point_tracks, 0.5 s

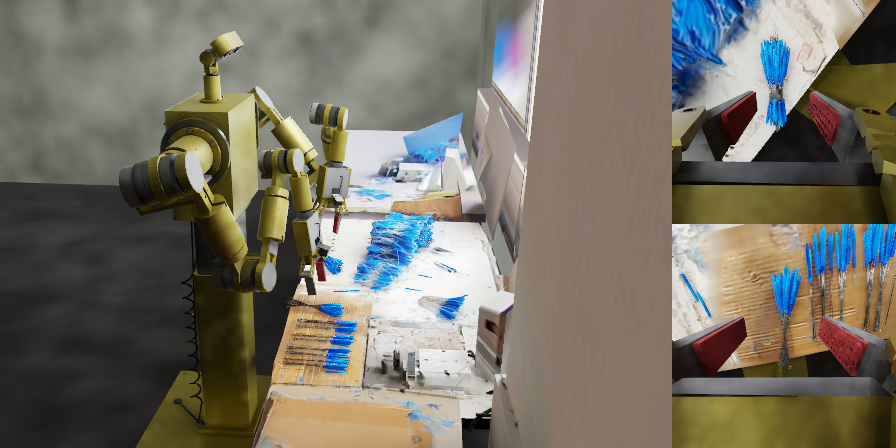R -50 168 1807, 15 94 30, -28 33 -90, 77. L -29 19 2087, -14 96 26, -84 2 -54, 57. Camera 851, 0 -94 -34
0: (310.1, 244.9, 1.771)
1: (322.9, 279.5, 1.850)
2: (311.6, 294.6, 1.763)
10: (332.0, 192.4, 2.057)
11: (315.9, 230.4, 2.067)
12: (337.1, 229.8, 2.108)

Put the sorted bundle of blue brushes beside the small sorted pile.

0: (310.9, 255.2, 1.776)
1: (322.4, 291.0, 1.845)
2: (313.4, 302.9, 1.779)
10: (332.0, 192.4, 2.057)
11: (315.9, 230.4, 2.067)
12: (337.3, 229.8, 2.108)
